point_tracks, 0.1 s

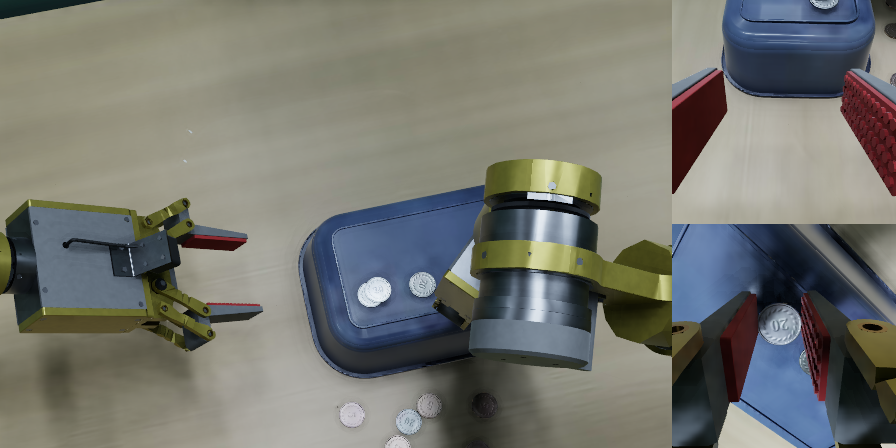R 120 51 898, 2 20 98, -59 79 -15, 23. L -85 46 889, 73 7 68, 22 91 -34, 57. Camera 952, 0 -35 -94
0: (490.2, 259.6, 0.780)
1: (486.8, 263.2, 0.901)
2: (459.1, 302.0, 0.894)
10: (117.7, 270.5, 0.807)
11: (246.6, 318.2, 0.876)
12: (229.6, 235.7, 0.902)

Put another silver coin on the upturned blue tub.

0: (491.1, 256.4, 0.786)
1: (487.5, 261.0, 0.906)
2: (461.8, 296.6, 0.901)
10: (118.3, 273.7, 0.810)
11: (246.5, 321.5, 0.879)
12: (229.8, 239.7, 0.905)
